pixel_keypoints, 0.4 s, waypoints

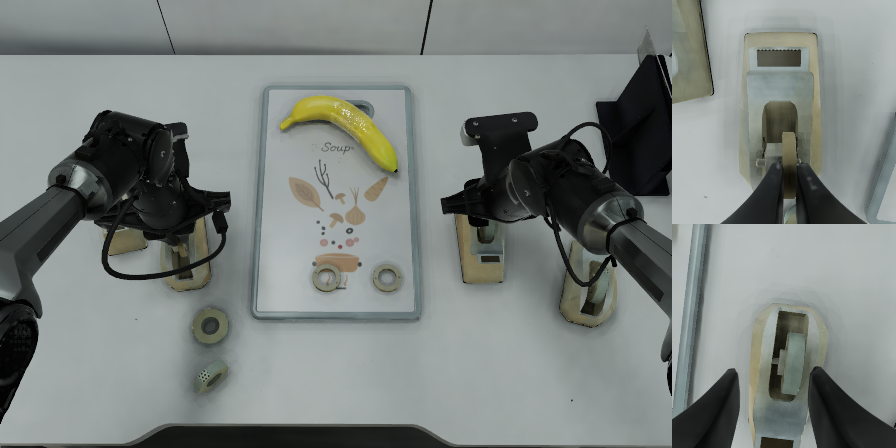R 193 -23 854, -4 11 99, 99 -15 6, 35. L -198 12 858, 0 41 91, 99 -14 6, 6. Camera 875, 0 -41 -91

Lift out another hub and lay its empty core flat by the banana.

R665469487597448477638411479 L318399449369460455354473456
